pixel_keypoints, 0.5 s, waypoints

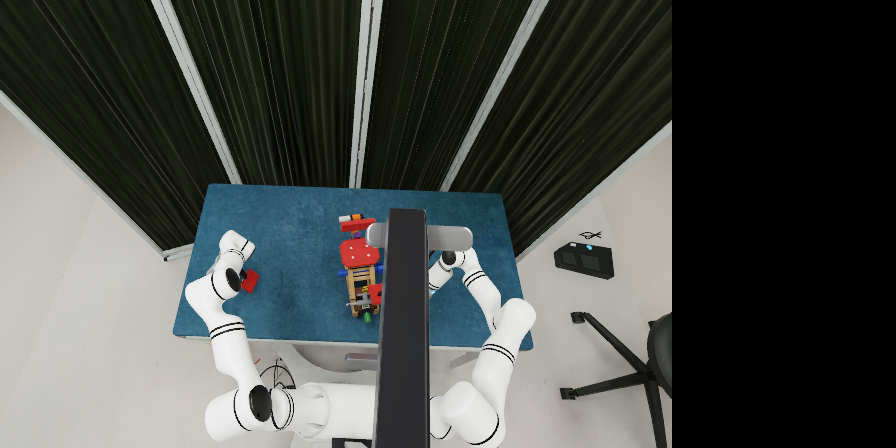R 141 242 1179, -93 -19 32, 7 76 65, 36, tips -9 74 133, -8 131 140, -15 90 84, -33 89 79, -52 94 76. L -339 187 1273, 49 55 68, -81 0 59, 46, tips -7 60 137, -6 126 144, 5 84 86, 23 85 82, 42 91 79. Camera 1268, 1 -48 -88

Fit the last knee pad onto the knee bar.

R580625500543608510543614490t500500500i500500500r500500500 L387564519403586520417589516t500500500i500500500m500500500r500500500
